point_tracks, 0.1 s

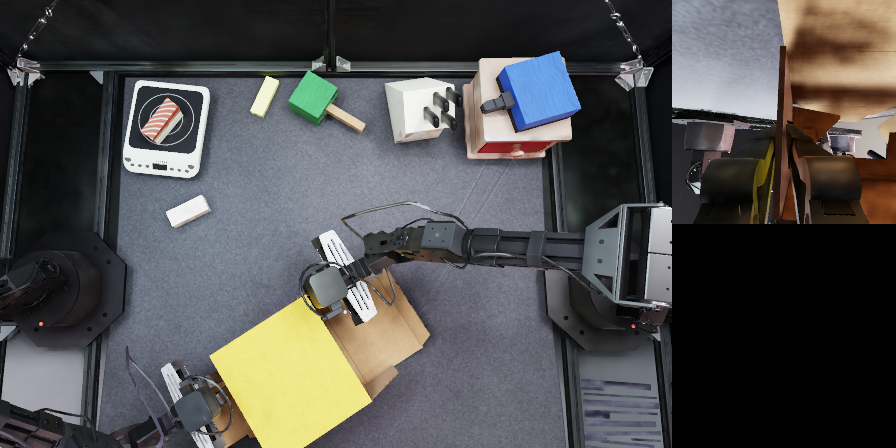R -56 125 779, -73 44 53, 47 88 -8, 3. L -164 256 783, 66 -28 70, -51 -85 14, 0. Camera 857, 0 -14 -99
0: (356.3, 270.6, 0.716)
1: (300.1, 291.7, 0.780)
2: (306.4, 303.7, 0.779)
10: (176.8, 413.8, 0.700)
11: (237.3, 368.7, 0.785)
12: (243.0, 379.1, 0.782)

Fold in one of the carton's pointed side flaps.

0: (356.0, 269.3, 0.720)
1: (300.7, 290.8, 0.784)
2: (306.1, 301.3, 0.783)
10: (156.5, 431.5, 0.677)
11: (221.3, 382.9, 0.762)
12: (227.0, 393.8, 0.759)
